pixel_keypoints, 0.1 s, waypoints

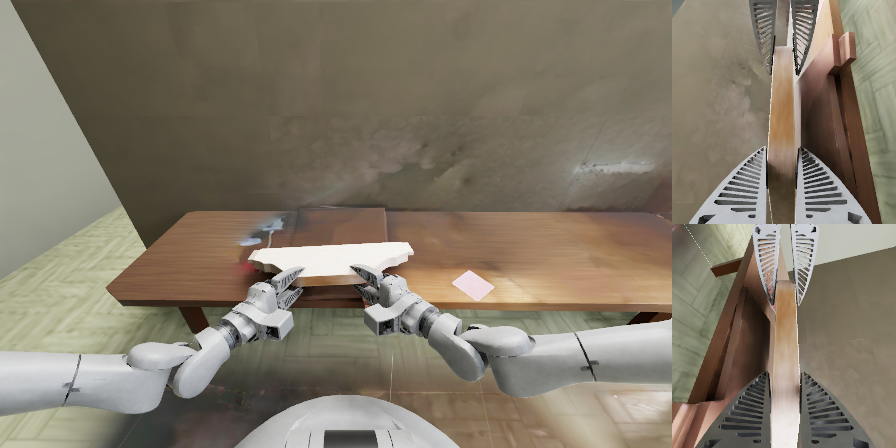R 54 140 739, -55 -25 80, -5 -94 -33, 39. L -97 146 744, 50 -32 81, 6 94 34, 39. Base. Camera 675, 0 -81 -59

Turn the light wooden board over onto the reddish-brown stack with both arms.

R547642525518603504517596516 L435649521464604500463596512 B501499500
